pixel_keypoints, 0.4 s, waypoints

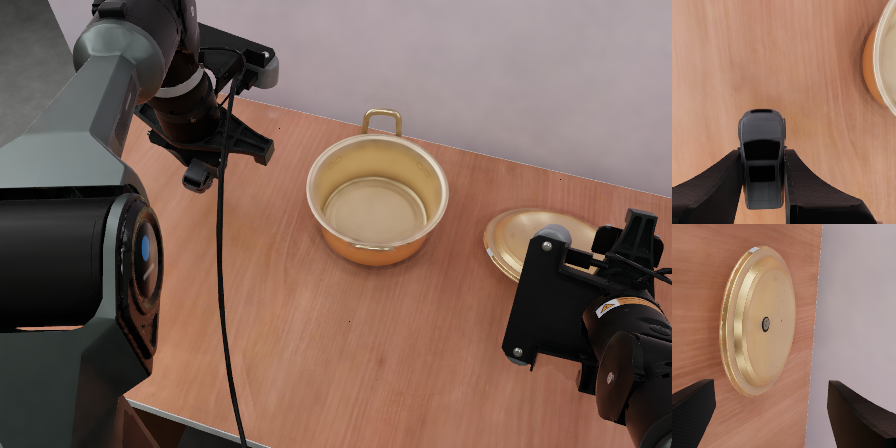R 257 54 612, 23 -22 95, 17 -95 -26, 74. L -141 -70 676, -2 41 91, 92 36 -15, 28. Camera 658, 0 -55 -83

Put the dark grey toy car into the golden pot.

R805453496748567470762422536 L511296525527395525508397516
